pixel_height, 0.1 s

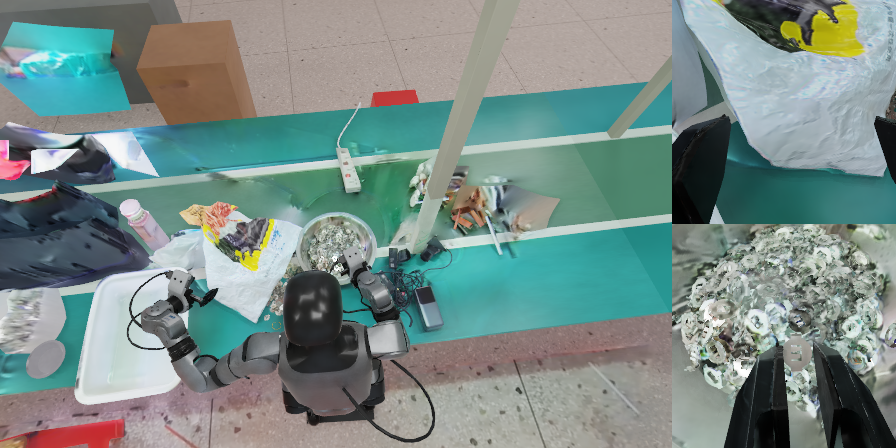R 9 1062 502, -39 57 73, 88 0 47, 16. L -406 968 386, 37 57 73, 91 -5 -41, 80. Camera 1151, -2 85 52, 100 2 0

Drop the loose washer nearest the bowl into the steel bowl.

R345261090500499500493 L204285183
